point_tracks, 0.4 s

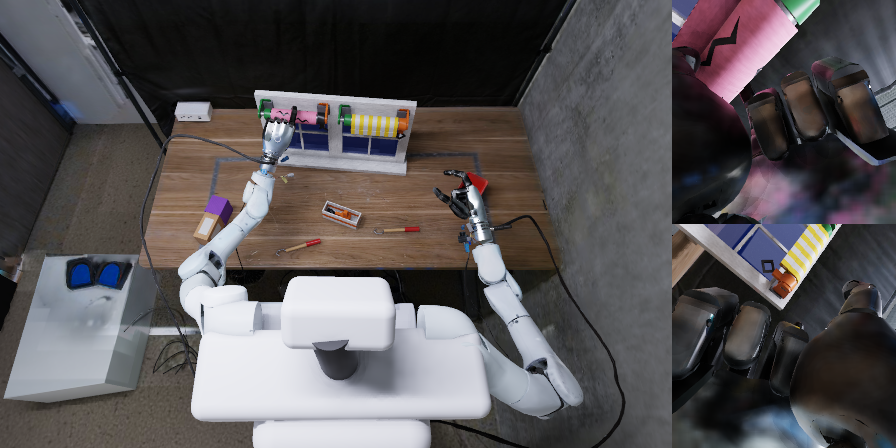R 313 -119 1187, -84 -48 26, -54 75 -38, 56, tips -28 -129 246, -27 -199 247, -5 -142 145, 21 -138 143, 37 -147 131. L -145 -356 1327, 13 -73 68, 3 -68 -73, 40, tips -44 142 232, -45 194 230, -20 155 132, 0 156 130, 15 166 116. Camera 1308, -2 -46 -89
0: (479.0, 202.6, 1.156)
1: (447.0, 174.9, 1.202)
2: (435.6, 193.1, 1.173)
3: (-0.028, -0.129, 0.246)
4: (-0.027, -0.199, 0.247)
5: (-0.005, -0.142, 0.145)
6: (0.021, -0.138, 0.143)
7: (0.037, -0.147, 0.131)
10: (284.6, 137.9, 1.246)
11: (291.9, 108.8, 1.305)
12: (292.9, 124.8, 1.349)
13: (-0.044, 0.142, 0.232)
14: (-0.045, 0.194, 0.230)
15: (-0.020, 0.155, 0.132)
16: (0.000, 0.156, 0.130)
17: (0.015, 0.166, 0.116)

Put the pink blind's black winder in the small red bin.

0: (479.0, 202.6, 1.156)
1: (446.9, 175.0, 1.201)
2: (435.7, 192.9, 1.173)
10: (282.4, 136.8, 1.247)
11: (289.9, 111.2, 1.316)
12: (290.5, 120.5, 1.342)
